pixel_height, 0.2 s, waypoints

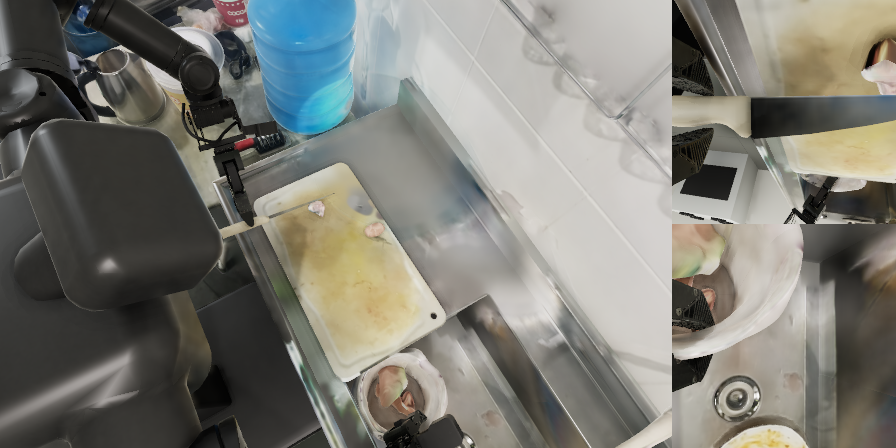R 200 1019 -65, 44 87 23, 46 -1 -89, 9. L -199 863 358, 27 57 -78, 31 -82 -49, 32. Camera 1080, 0 93 38, 100 0 0

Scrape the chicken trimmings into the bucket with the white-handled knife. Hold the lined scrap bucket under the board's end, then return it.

R425424059501500500491 L244210207500497499468
